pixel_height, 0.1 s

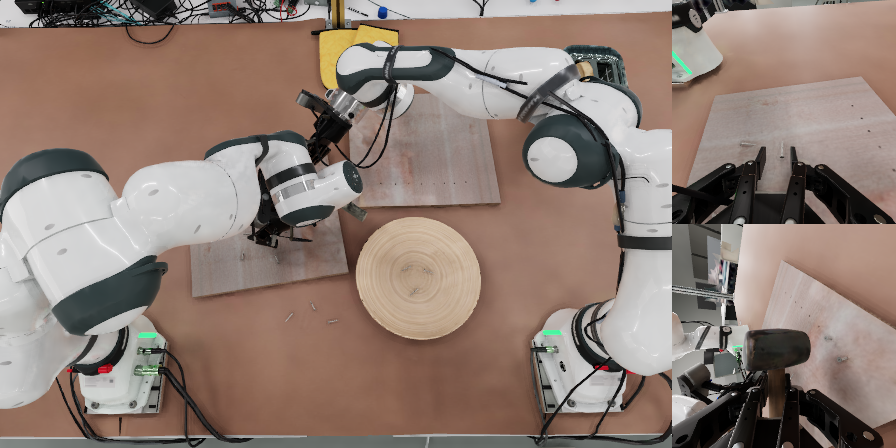R -123 917 486, -63 53 -57, 33 84 42, 25. L -236 983 358, -71 70 -5, -1 6 100, 35. Camera 1034, -3 93 35, 100 3 0

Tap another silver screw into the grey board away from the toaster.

R294169112497502501476 L250229045506499504499
